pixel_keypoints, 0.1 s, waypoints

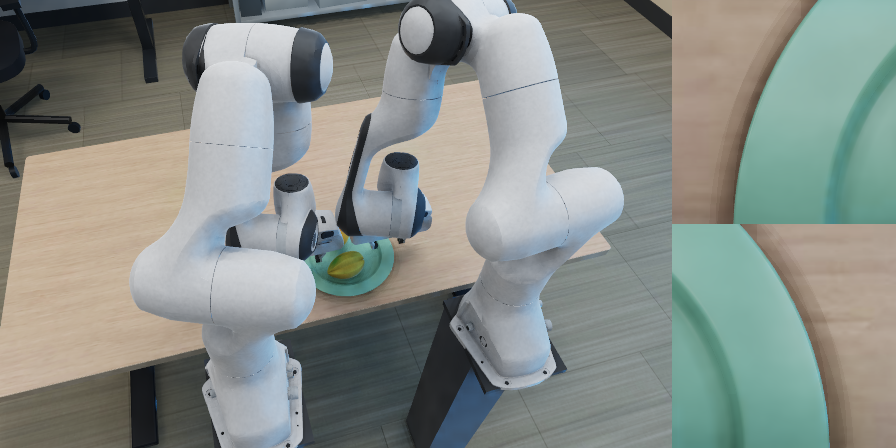R 130 45 1287, -2 63 78, 97 -19 18, 58. L -80 92 1258, 3 63 78, 96 -23 14, 61. Camera 1072, 1 -63 -78

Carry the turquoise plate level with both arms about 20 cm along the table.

R555485515533536513564526515 L465514507483553507455563508
